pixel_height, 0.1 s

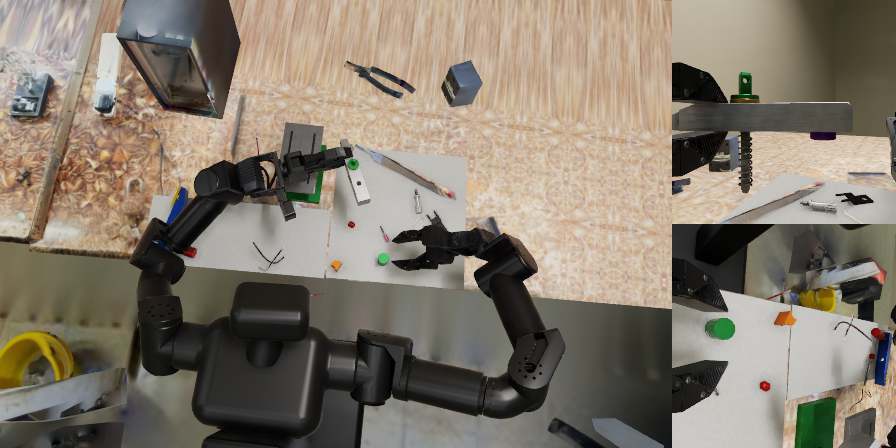R 165 1352 313, -71 70 7, 6 -3 100, 51. L 30 1240 541, 96 5 27, -6 100 1, 26. Camera 1445, 0 96 28, 100 0 0

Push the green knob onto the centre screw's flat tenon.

R398252090499499499501 L347156204500500500474
